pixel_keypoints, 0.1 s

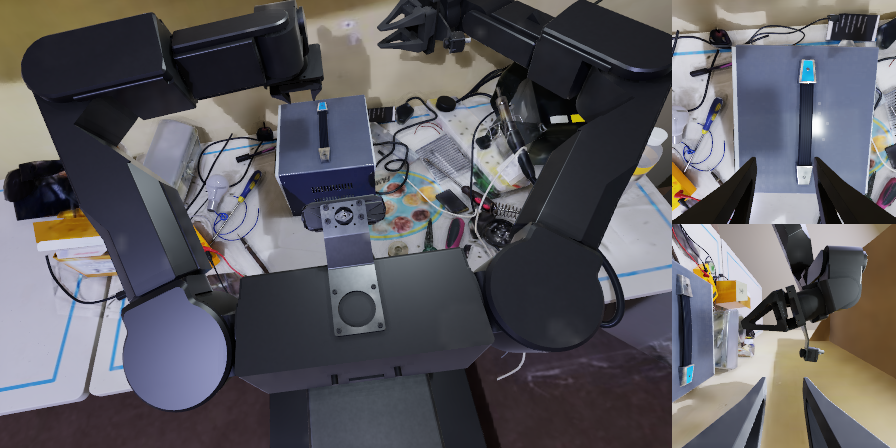R 88 -341 656, -90 41 -15, -11 -54 -83, 29. L -67 -242 685, 9 25 96, 99 -12 -6, 43. Base. Camera 697, -9 -54 -84

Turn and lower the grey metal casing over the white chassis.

R604188500548241504548198497 L450242497482306497447313498 B500500500
